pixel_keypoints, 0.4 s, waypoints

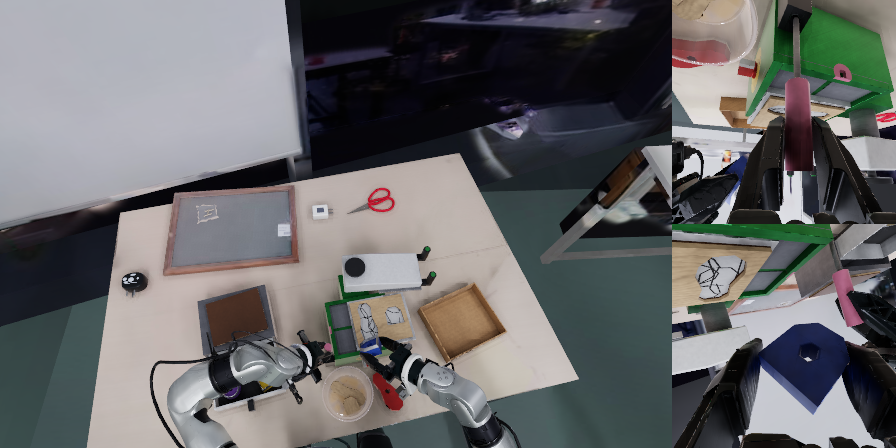R 80 274 876, -72 -22 66, -67 44 -59, 52. L -20 285 900, 51 8 85, -56 -72 41, 17. Camera 1067, 1 -50 -87

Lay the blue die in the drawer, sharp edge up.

R583722500544674494528698505 L461706512490683506495695514
